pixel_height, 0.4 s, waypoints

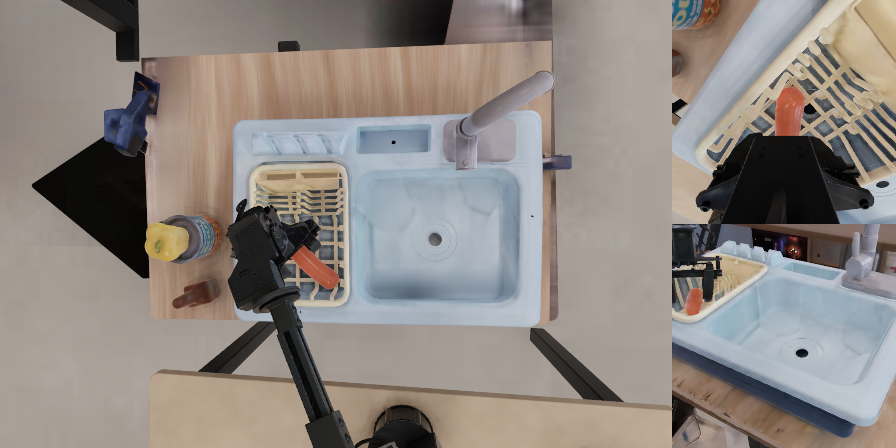R -141 689 -72, 9 97 -24, 72 11 69, 40. Camera 739, -13 99 -4, 99 13 0

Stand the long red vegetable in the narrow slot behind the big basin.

R297256033498499500470
